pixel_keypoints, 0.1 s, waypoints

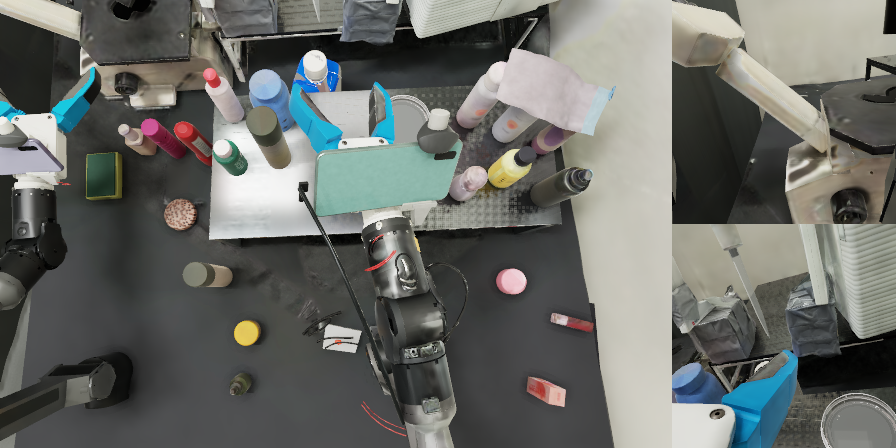R 0 -180 564, -23 -89 40, 94 -10 33, 103. L -500 -268 701, -11 -98 16, 99 -9 13, 157. Camera 855, -1 -15 -99

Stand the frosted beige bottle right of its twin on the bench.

R502448418436357465503337438
